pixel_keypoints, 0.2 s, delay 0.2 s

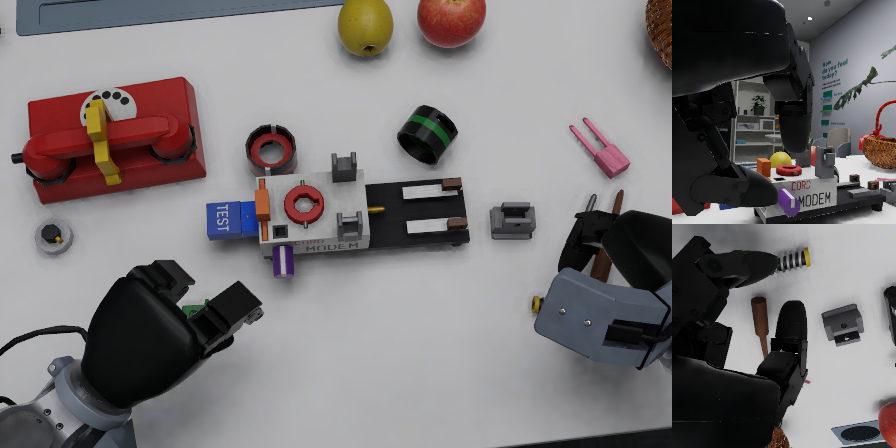R 217 59 743, -33 40 85, -13 -92 38, 28, tips 4 66 127, 3 101 123, -41 42 60. L -81 81 686, 50 -20 84, -67 53 52, 29, tips 5 -65 119, 1 -107 125, -40 -49 61. Camera 776, 0 -34 -94

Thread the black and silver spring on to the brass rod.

R826560512742655518739573518t500500500i500499500 L299718497382666499421618493t500499500i500501500
